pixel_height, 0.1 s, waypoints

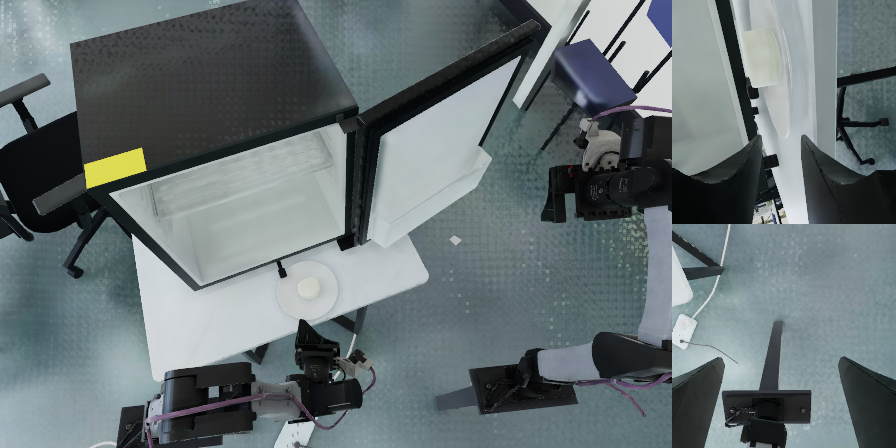R 452 654 371, -5 88 48, 100 1 9, 87. L -75 937 213, 3 30 95, 0 95 -30, 29. Camera 965, 0 88 47, 100 0 0

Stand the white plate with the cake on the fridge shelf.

R567212312 L307324016497500501499
